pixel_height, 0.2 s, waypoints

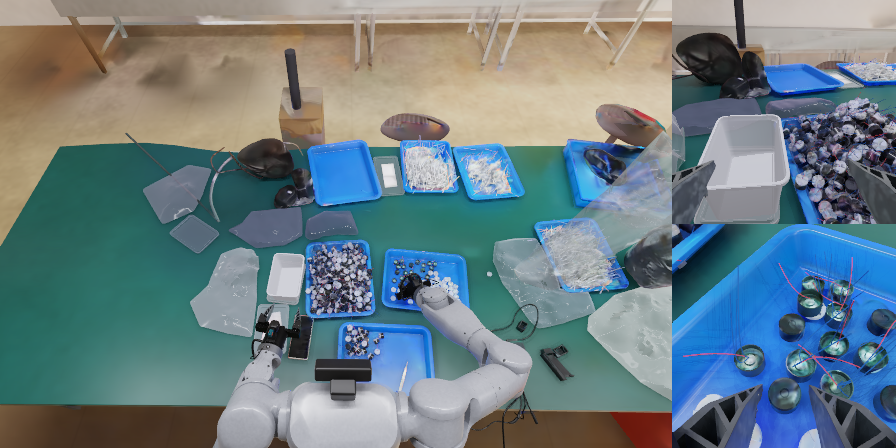R 244 1350 627, -28 71 65, 92 0 39, 28. L -183 1181 457, 17 26 95, 99 -2 -17, 83. Camera 1368, -1 83 56, 100 1 0

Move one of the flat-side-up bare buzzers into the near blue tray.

R403283017500500500483
